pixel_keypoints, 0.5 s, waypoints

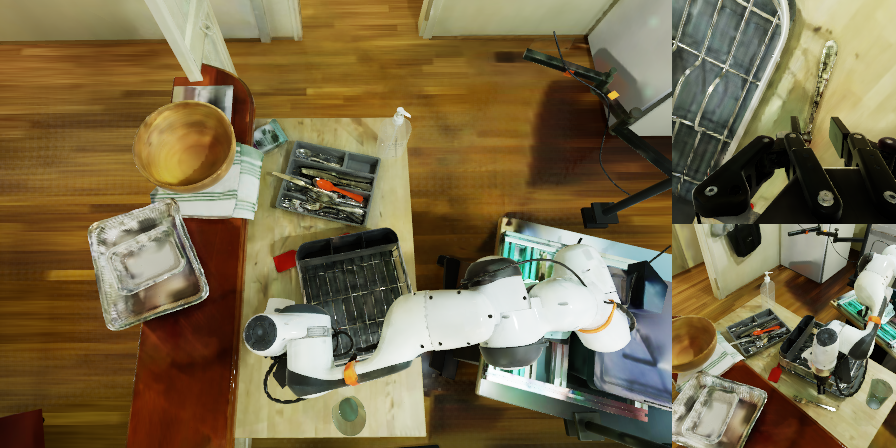R -132 323 1070, 5 32 95, -79 59 -16, 29. Camera 1239, 0 -29 -96

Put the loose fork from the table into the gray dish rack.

R436652547451655538439665540
